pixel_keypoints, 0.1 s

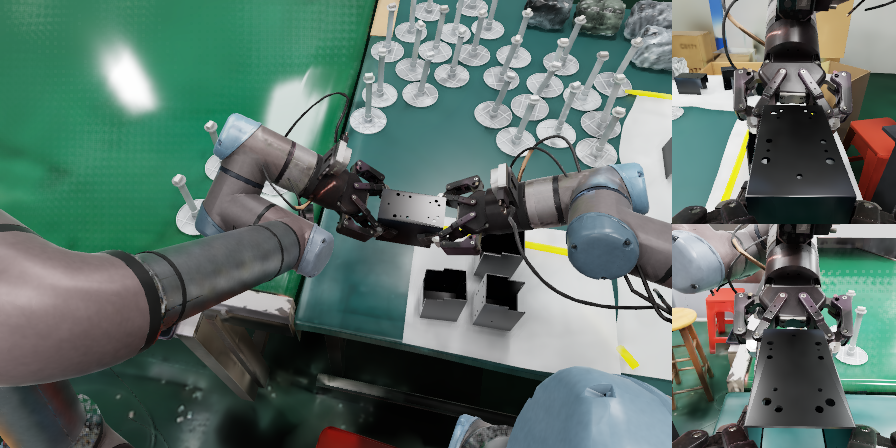R 155 -3 807, -82 15 55, 19 -84 51, 64. L 101 -12 814, 86 40 32, -20 83 -52, 65. Camera 880, -4 -53 -85

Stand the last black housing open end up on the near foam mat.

R663473480597516510599484485 L498432470546523483555447498
